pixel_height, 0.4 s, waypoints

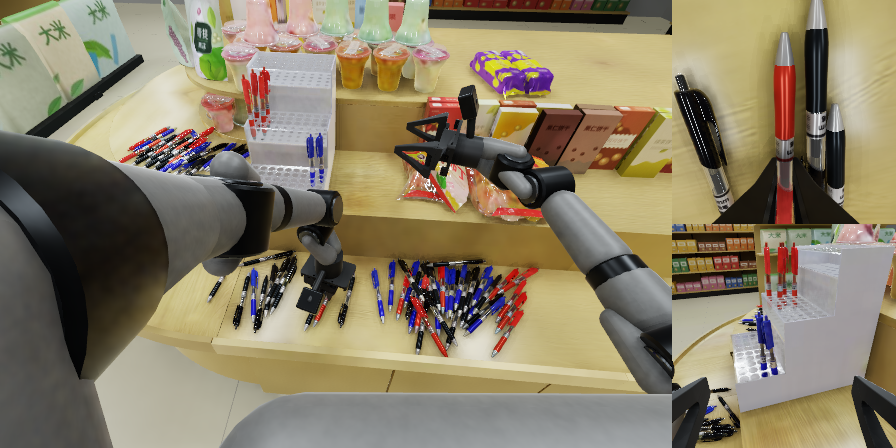R 136 339 558, -92 0 38, 38 1 92, 89. L -16 647 407, -3 100 -7, -93 0 37, 9. Base. Camera 663, 0 72 70, 100 0 0

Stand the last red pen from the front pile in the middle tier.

R407138325500499501500 L332298023500500500491 B500500499
